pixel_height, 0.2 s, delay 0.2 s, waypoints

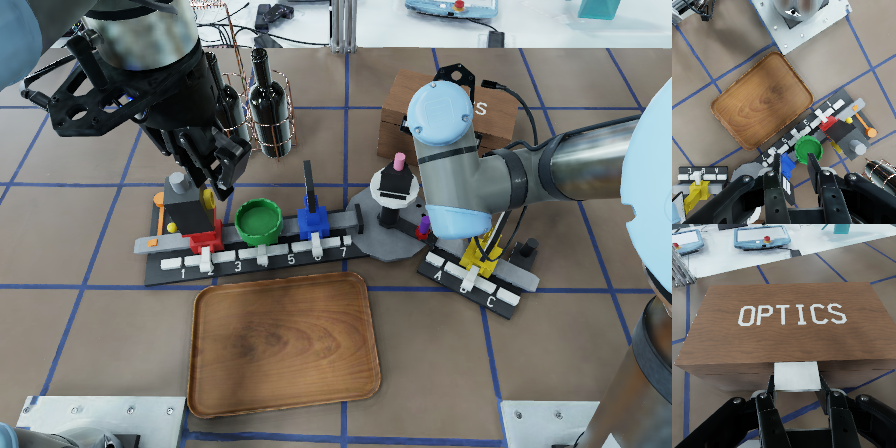R 195 579 566, 24 76 61, 93 -1 -36, 45. L -145 370 294, 1 100 0, -86 0 52, 33. Camera 702, -1 84 54, 100 1 0

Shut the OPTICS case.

R440138123499500501465 L211182331500500501499
